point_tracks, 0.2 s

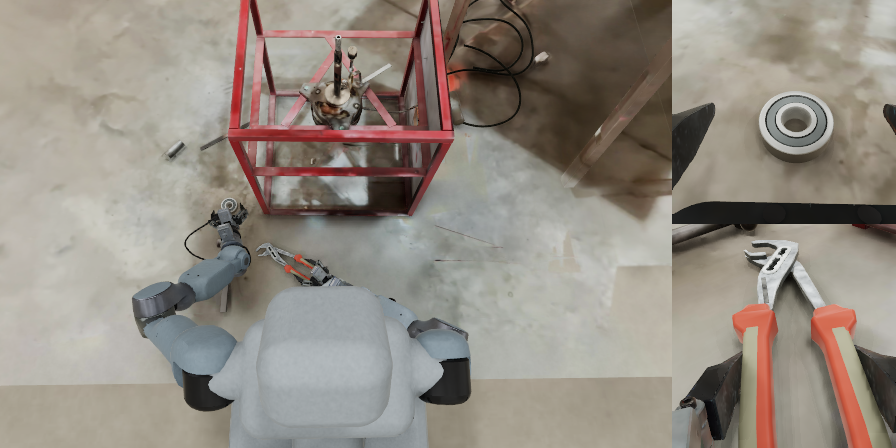R -136 165 1517, -74 -34 58, 56 -78 27, 70. L -418 -67 1535, -27 -63 73, 95 -29 11, 100. Camera 1514, 1 -31 -95
0: (323.0, 280.7, 1.448)
1: (293.1, 277.1, 1.506)
2: (307.0, 258.0, 1.529)
10: (229.6, 226.2, 1.448)
11: (242.4, 202.0, 1.542)
12: (211.7, 211.0, 1.529)

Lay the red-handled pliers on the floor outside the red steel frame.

0: (323.0, 280.3, 1.448)
1: (295.8, 273.0, 1.510)
2: (304.4, 261.0, 1.524)
10: (229.5, 226.2, 1.448)
11: (242.1, 202.1, 1.542)
12: (212.0, 210.9, 1.529)
